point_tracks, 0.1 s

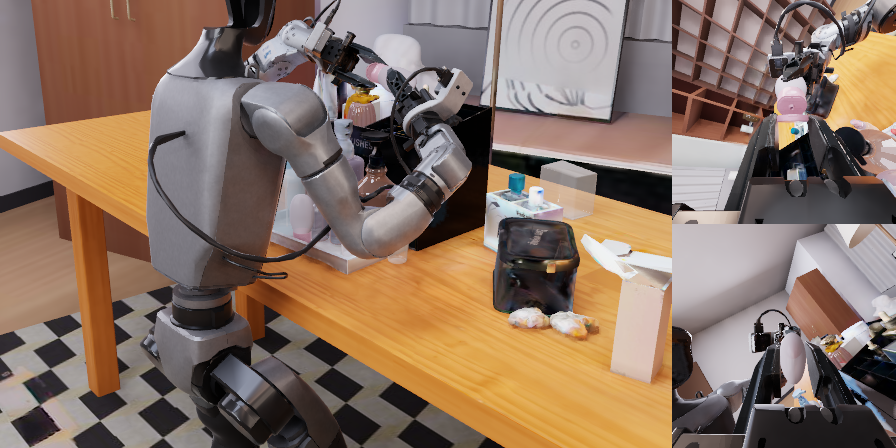R 96 -226 1266, -34 -74 58, 55 34 76, 26. L 65 -241 1310, 75 42 -51, -48 88 2, 30. Camera 530, 1 -94 -35
0: (428.9, 131.2, 1.197)
1: (390.3, 71.8, 1.249)
2: (404.9, 85.8, 1.284)
10: (321.6, 50.5, 1.371)
11: (369.1, 87.7, 1.310)
12: (384.2, 60.3, 1.309)

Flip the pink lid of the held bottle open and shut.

0: (427.7, 128.0, 1.192)
1: (393.4, 74.5, 1.259)
2: (405.8, 84.2, 1.281)
10: (323.4, 52.4, 1.369)
11: (375.6, 88.9, 1.317)
12: (388.1, 64.1, 1.315)
